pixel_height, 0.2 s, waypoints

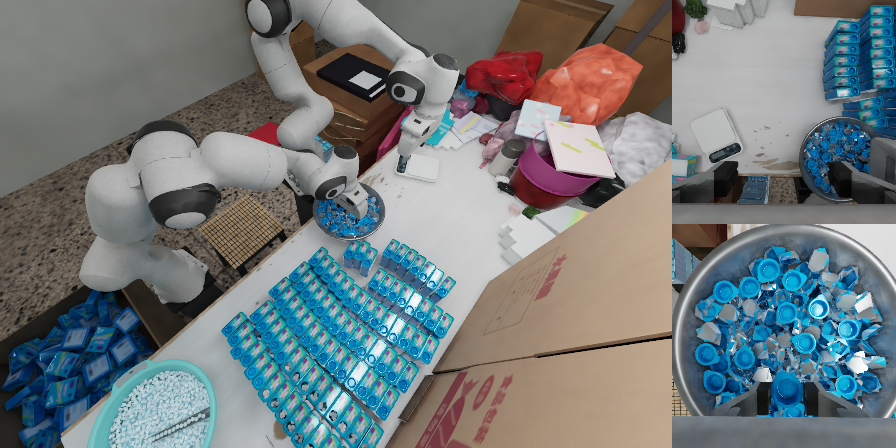R 27 813 580, 0 100 0, 72 0 -69, 28. L 270 616 682, -2 100 -1, -66 -2 -75, 78. Camera 957, 0 85 53, 100 0 0

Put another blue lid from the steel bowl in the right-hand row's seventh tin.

R341211149500500500499 L415150341
